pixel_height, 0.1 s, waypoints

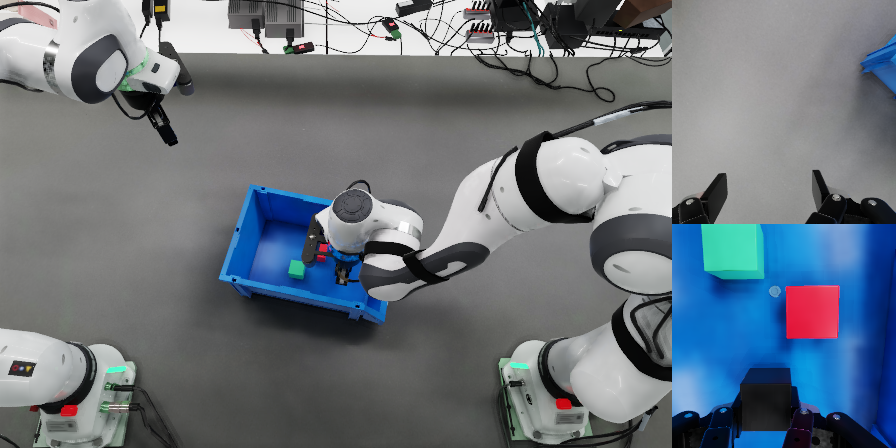R 50 1000 307, 0 100 -2, 19 1 98, 37. L -363 784 560, 0 100 0, 51 0 -86, 74. Camera 1037, 3 92 39, 100 -3 0

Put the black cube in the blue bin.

R345268034501499500463 L167131254500500500500
